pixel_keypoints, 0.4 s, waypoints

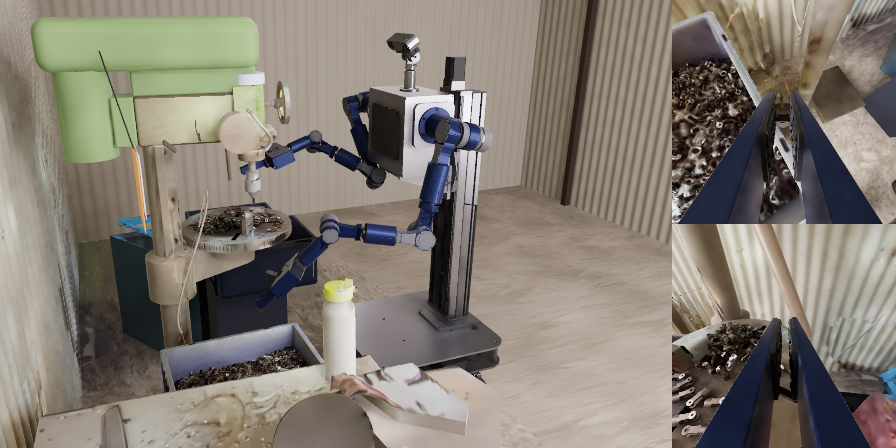R -332 -195 2145, -84 44 -33, -48 -30 82, 5. L -222 234 1760, -68 67 30, 11 -31 94, 9. Base. Camera 702, 0 -94 -34

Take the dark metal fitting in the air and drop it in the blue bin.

R438400500410421502409420498 L451621484425659480424664484 B500500500
